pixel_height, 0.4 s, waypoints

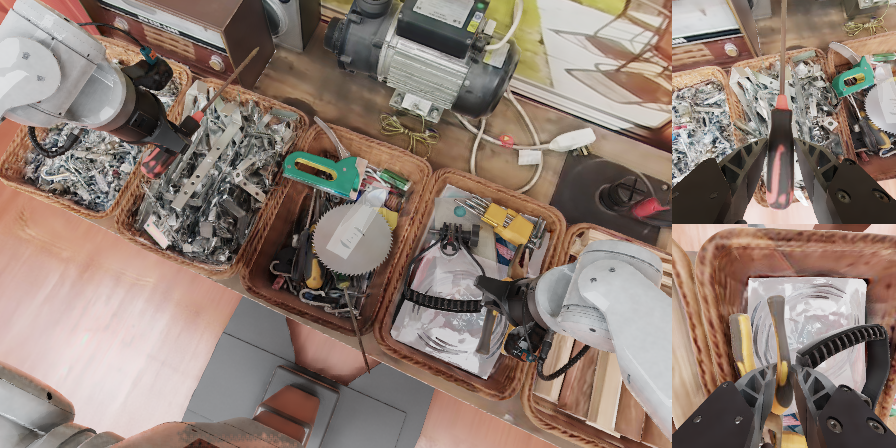R 258 694 74, -11 99 6, -88 -13 45, 17. L -243 592 313, 15 97 21, 81 0 -58, 29. Camera 779, 0 96 29, 100 0 0

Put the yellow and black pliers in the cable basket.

R497305085499500500513 L176139187500500500471
